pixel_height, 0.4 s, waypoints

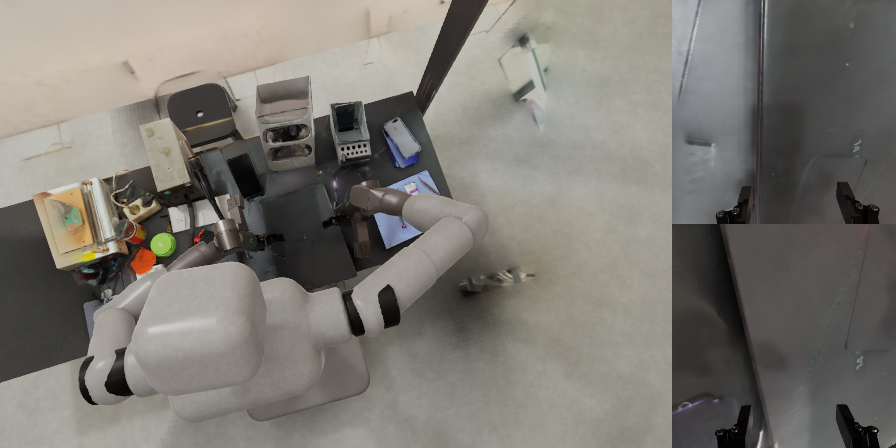R 1 1373 290, -34 93 -9, -92 -36 -17, 69. L -207 1373 231, 34 93 11, 87 -36 34, 70. Camera 1449, 0 98 21, 100 0 0

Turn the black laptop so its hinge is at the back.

R335226056500501499501 L273244055500500500500
